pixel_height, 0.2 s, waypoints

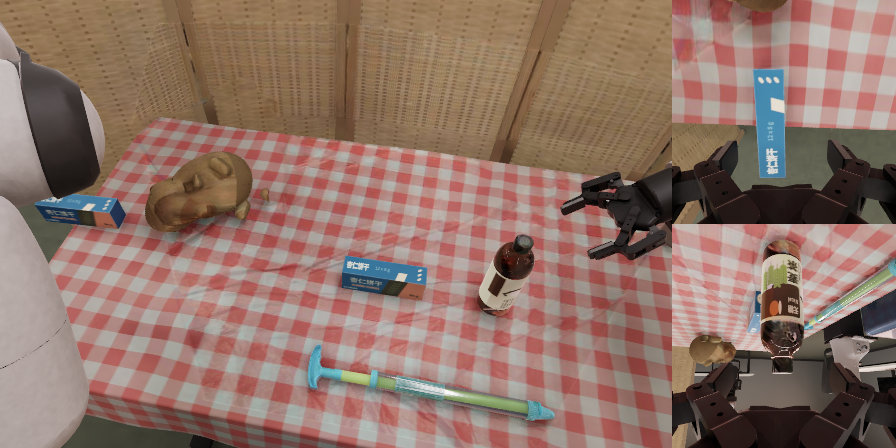R 398 601 471, -86 49 -15, 16 -1 -99, 85. L -540 655 648, -4 100 1, -14 0 -99, 79. Camera 811, 0 78 63, 100 0 0

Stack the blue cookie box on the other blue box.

R579231210500500500501 L062186107499502496499
